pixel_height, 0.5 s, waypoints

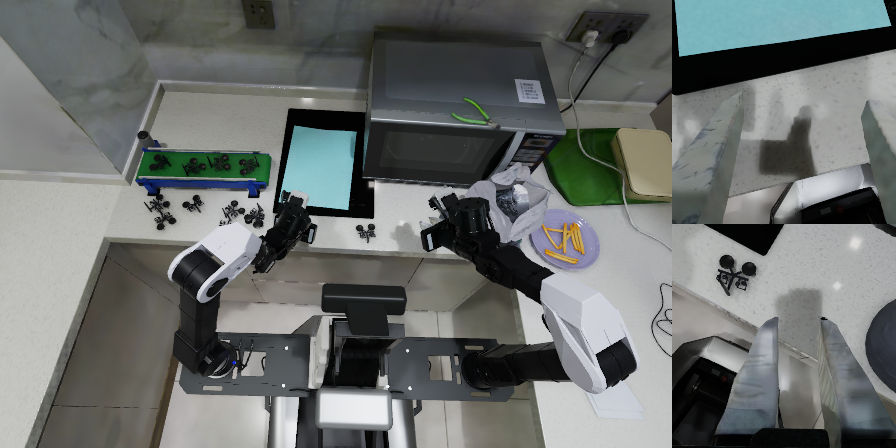R 233 762 400, -30 67 68, 91 0 40, 24. L -71 873 466, 26 63 73, 94 -1 -33, 65. Camera 970, 2 89 46, 100 -2 0

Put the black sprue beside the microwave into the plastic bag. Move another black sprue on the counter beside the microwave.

R381234105486475492499 L264212100506465497501
